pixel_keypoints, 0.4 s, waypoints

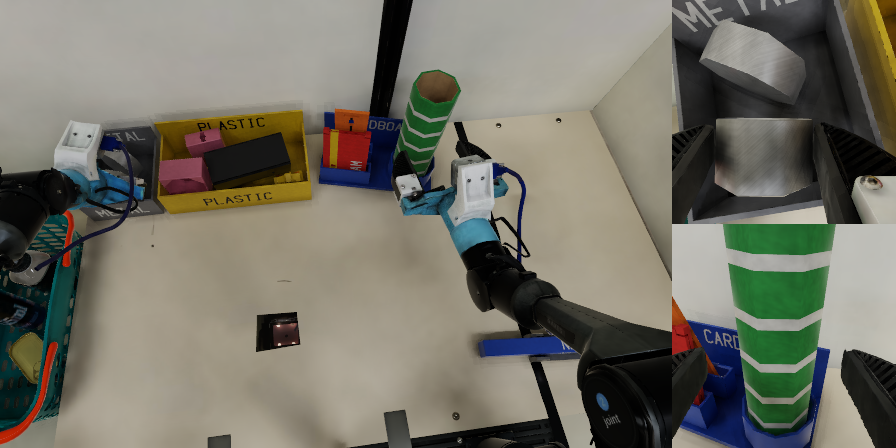R 163 -117 666, -22 -81 55, 98 -19 11, 90. L -410 -75 731, -12 -15 98, 98 15 14, 60. Camera 706, 2 -42 -91

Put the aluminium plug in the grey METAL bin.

R624480500564405500628388501 L245442491305444494249431491
